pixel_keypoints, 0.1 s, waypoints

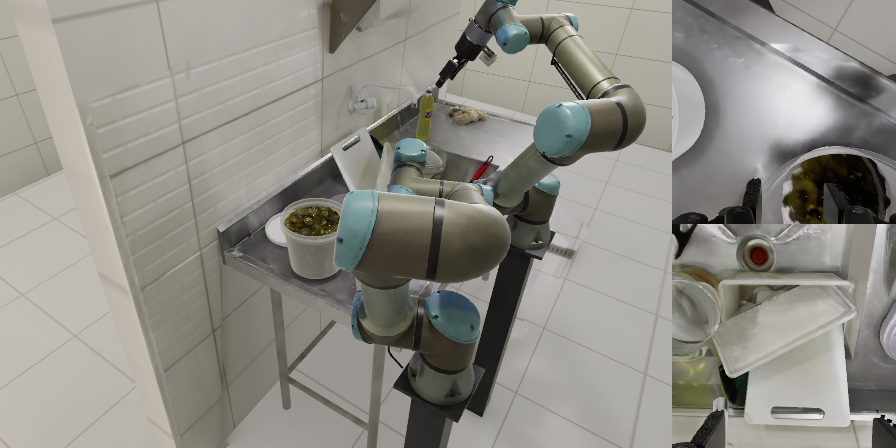R 344 -452 1541, -38 55 74, -57 49 -66, 88. L 174 54 1312, 2 71 70, -7 70 -71, 41. Camera 951, 0 -81 -58

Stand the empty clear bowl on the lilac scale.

L582453556578510556577491550
